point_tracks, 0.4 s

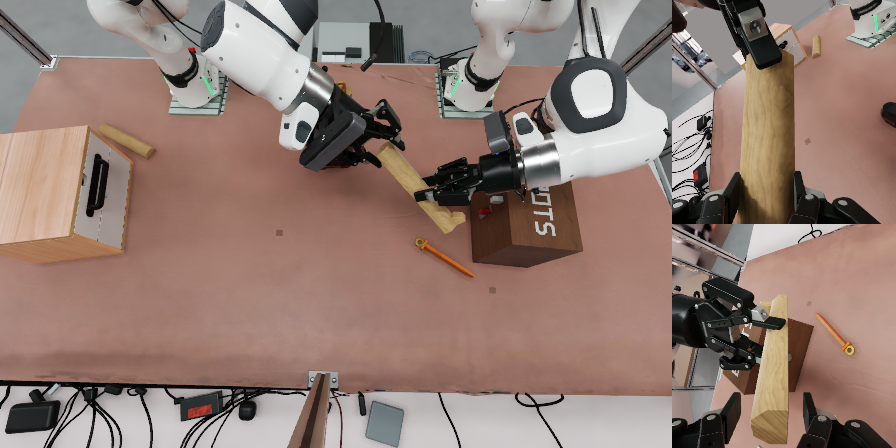R 104 -138 578, 75 34 56, -66 42 62, 57. L 175 -71 607, -86 17 49, 29 -62 73, 46. Camera 936, 0 -32 -95
0: (343.9, 120.8, 0.511)
1: (404.6, 142.3, 0.555)
2: (374.5, 164.6, 0.602)
10: (485.4, 175.4, 0.548)
11: (422.3, 181.5, 0.630)
12: (419.7, 198.6, 0.583)

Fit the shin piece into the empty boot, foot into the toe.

0: (342.9, 120.0, 0.510)
1: (395.5, 147.7, 0.566)
2: (381.0, 158.5, 0.589)
10: (485.4, 175.2, 0.548)
11: (421.6, 186.4, 0.616)
12: (420.6, 192.9, 0.597)
